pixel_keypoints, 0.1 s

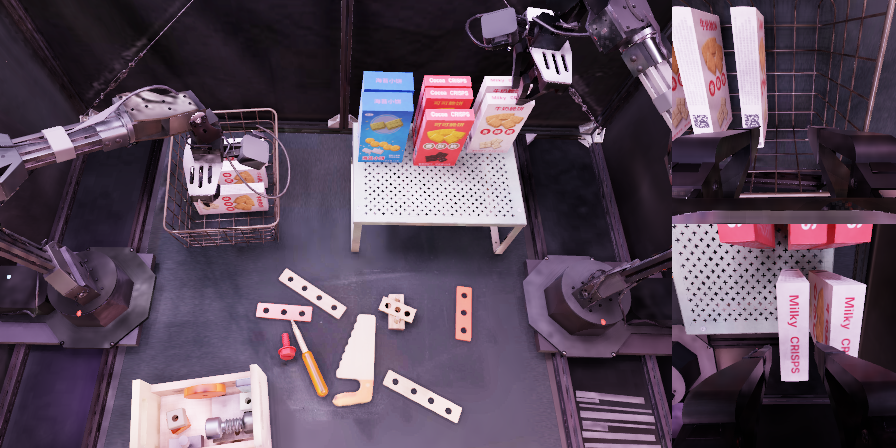R 306 -223 824, -16 45 88, 0 -89 46, 29. L -241 -66 933, -3 46 89, 7 89 -46, 39. Camera 957, 1 -44 -90

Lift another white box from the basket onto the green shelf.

R726217482684316486680286483 L362385510377461509378419511
